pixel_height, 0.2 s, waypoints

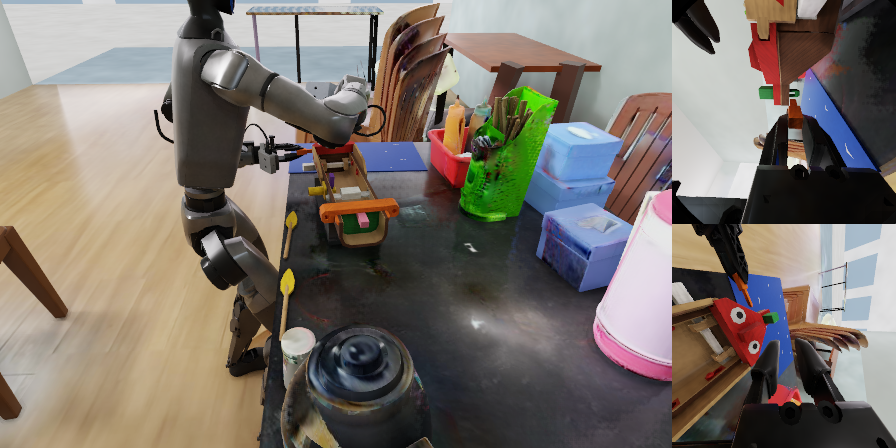R 1 320 1006, -23 54 81, 16 -80 58, 17. L -98 443 1062, 98 -1 20, 1 100 -3, 14. Camera 519, 0 54 84, 100 0 0

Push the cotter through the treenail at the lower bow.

R336112202501501500501 L300152075500500501486
